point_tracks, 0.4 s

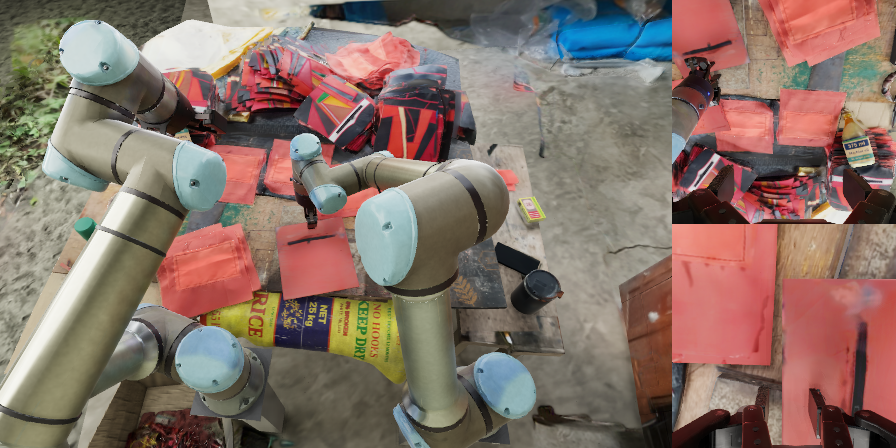R -79 -9 1137, -2 56 83, 18 81 -55, 35. L -279 -183 747, 1 6 100, -100 -5 1, 88. Camera 955, 2 -56 -83
0: (308.6, 196.6, 1.038)
1: (308.9, 213.8, 1.152)
2: (311.5, 228.5, 1.122)
10: (169.7, 111.3, 0.628)
11: (170.4, 131.5, 0.748)
12: (223.7, 134.0, 0.747)

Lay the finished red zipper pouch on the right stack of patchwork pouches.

0: (308.5, 195.0, 1.032)
1: (309.7, 217.0, 1.136)
2: (310.6, 222.4, 1.125)
